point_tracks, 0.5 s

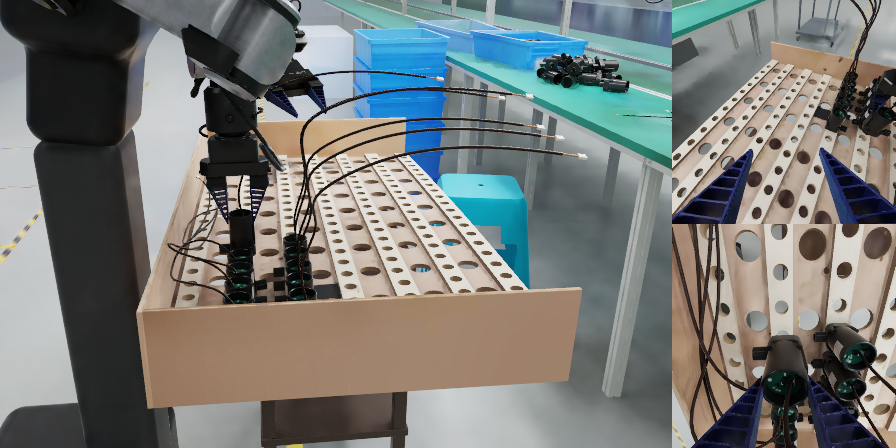R -173 -12 1170, 1 93 38, 100 -5 8, 43. L -55 -239 1367, 51 68 -53, -82 21 -53, 71. Camera 558, 0 -93 -37
0: (235.8, 153.3, 1.125)
1: (222.7, 218.2, 1.168)
2: (258.1, 216.6, 1.173)
10: (283.6, 78.9, 1.430)
11: (291.7, 113.4, 1.343)
12: (328.0, 108.4, 1.391)

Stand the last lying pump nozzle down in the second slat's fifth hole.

0: (236.8, 182.0, 1.143)
1: (235.3, 244.5, 1.186)
2: (246.3, 244.1, 1.188)
10: (283.6, 79.0, 1.431)
11: (291.7, 113.4, 1.344)
12: (327.9, 108.4, 1.391)
